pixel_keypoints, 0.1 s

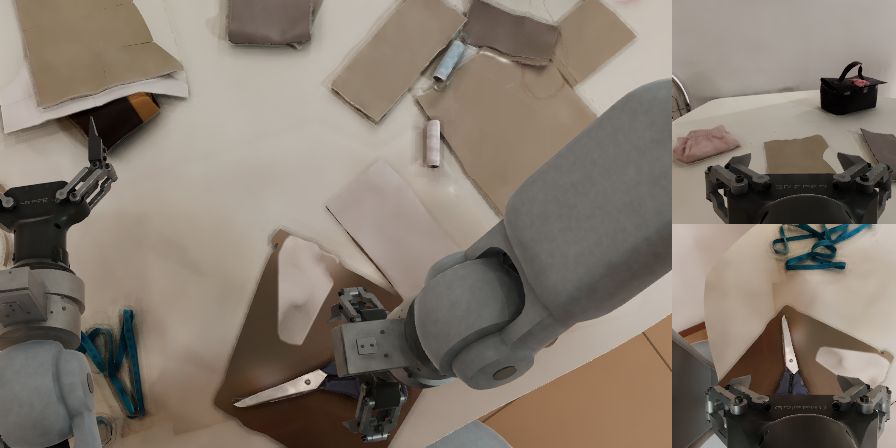R 0 152 1009, -37 26 89, -15 -96 21, 101. L -303 -103 1017, -13 -87 47, 99 -14 1, 102. Camera 1114, 0 -22 -97

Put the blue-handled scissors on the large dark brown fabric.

done
